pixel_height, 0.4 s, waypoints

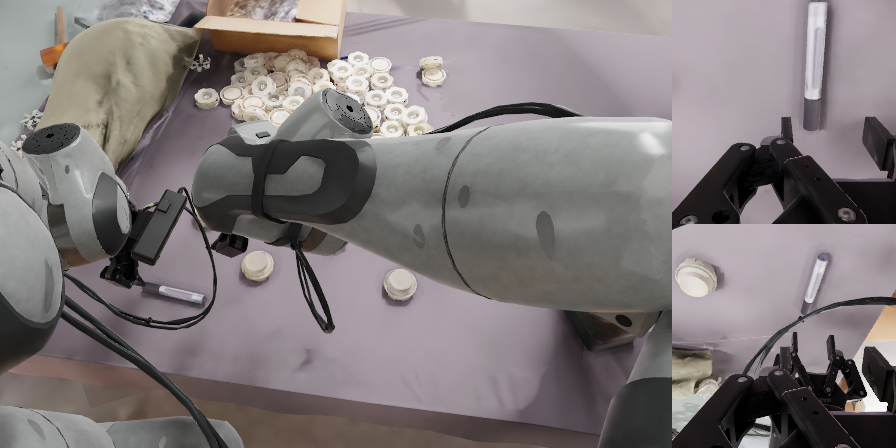R -183 626 401, -57 82 6, -10 0 -99, 54. L -352 755 403, 0 100 -1, -24 0 -97, 55. Camera 857, 0 83 55, 100 0 0

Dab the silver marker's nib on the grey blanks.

done
